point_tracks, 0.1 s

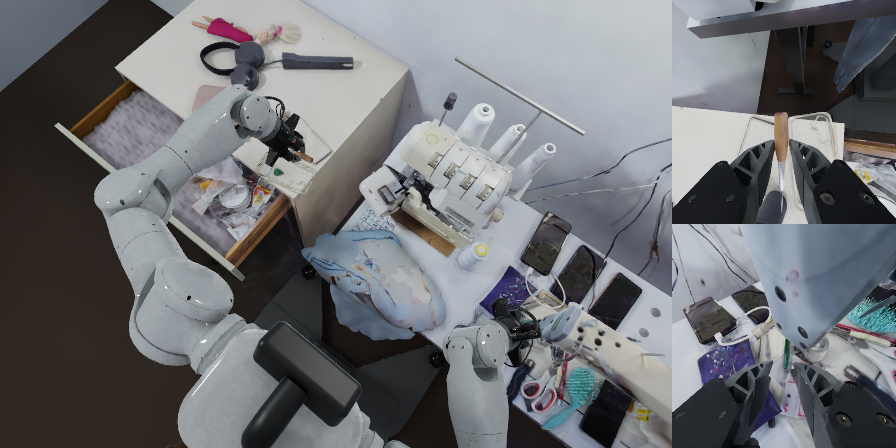R 443 239 969, 72 0 70, 18 97 -18, 26. L -101 -193 1130, 41 27 87, -49 87 -3, 16. Camera 1044, 0 -31 -95
0: (499.9, 334.0, 0.885)
1: (519.3, 314.5, 0.973)
2: (524.4, 334.2, 0.965)
10: (276.4, 134.7, 1.026)
11: (296.6, 160.0, 1.130)
12: (302.9, 148.9, 1.131)

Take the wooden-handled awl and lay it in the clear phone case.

0: (500.0, 334.0, 0.885)
1: (519.3, 314.3, 0.973)
2: (524.4, 334.3, 0.965)
10: (268.4, 140.6, 1.057)
11: (287.1, 163.7, 1.163)
12: (290.2, 157.6, 1.166)
